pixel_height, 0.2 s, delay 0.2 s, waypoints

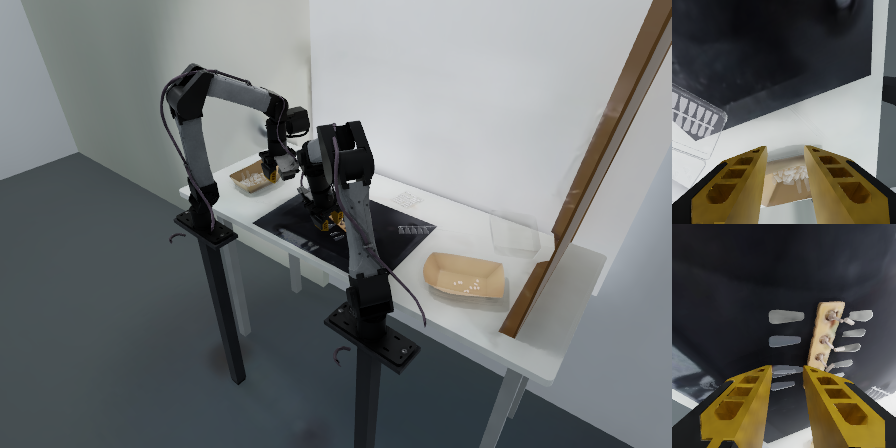R -21 751 1046, 19 98 10, 80 -21 56, 30. L -180 689 1207, -2 100 1, -85 -1 -52, 36. Camera 777, 0 58 81, 100 1 0

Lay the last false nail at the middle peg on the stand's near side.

R330223026500500500497 L280177090499500499499
